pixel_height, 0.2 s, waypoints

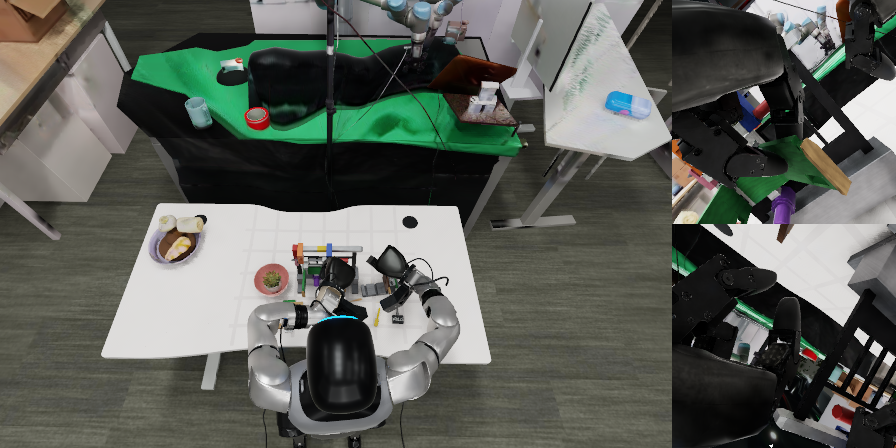R 135 1023 548, -11 85 52, -90 -30 31, 17, tips -8 75 126, 1 101 124, -44 50 62. L -13 1000 490, -31 87 38, -71 5 -70, 5, tips -13 -82 123, -10 -95 122, -52 -47 58. Camera 1138, -1 82 57, 100 1 0

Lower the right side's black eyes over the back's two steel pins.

R380265115500500500506t500500500i500499500 L334279135500499501495t500500500i500499500
